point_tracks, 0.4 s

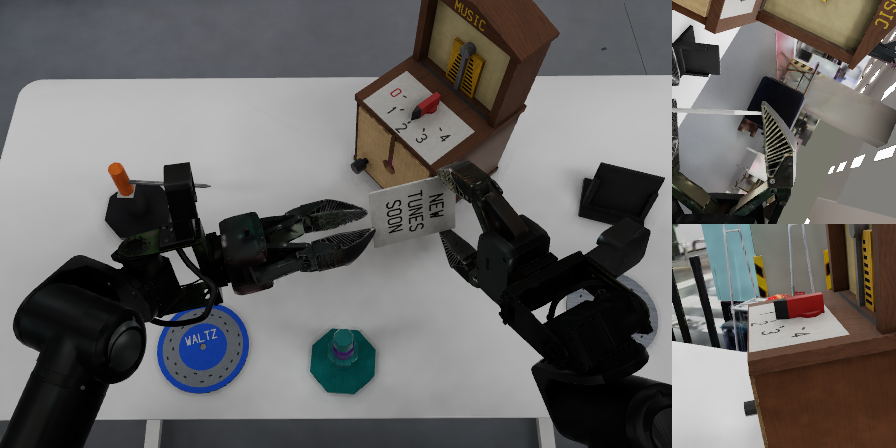R 119 -34 737, -46 -52 72, 12 77 63, 83. L 32 1 714, 97 -23 11, 23 60 -76, 32. Camera 858, -1 -44 -90
0: (499.3, 250.8, 0.651)
1: (433.6, 160.8, 0.704)
2: (435.3, 228.6, 0.770)
10: (263.5, 249.2, 0.701)
11: (369.6, 238.7, 0.694)
12: (357.7, 211.7, 0.734)

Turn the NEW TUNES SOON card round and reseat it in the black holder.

0: (499.3, 250.9, 0.651)
1: (434.0, 175.4, 0.717)
2: (435.0, 216.0, 0.757)
10: (273.7, 246.5, 0.701)
11: (379.9, 236.1, 0.694)
12: (367.6, 209.5, 0.734)
